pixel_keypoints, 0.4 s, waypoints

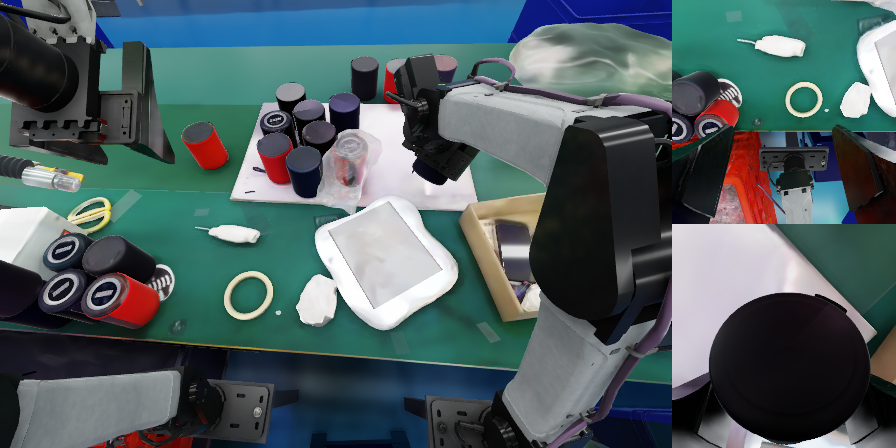R 224 -139 588, 58 -10 81, 66 64 -40, 80. L -249 -88 334, 9 5 99, 100 1 -9, 87. Camera 546, -5 -51 -86

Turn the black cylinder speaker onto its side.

R602375472596405482616430505 L169321500
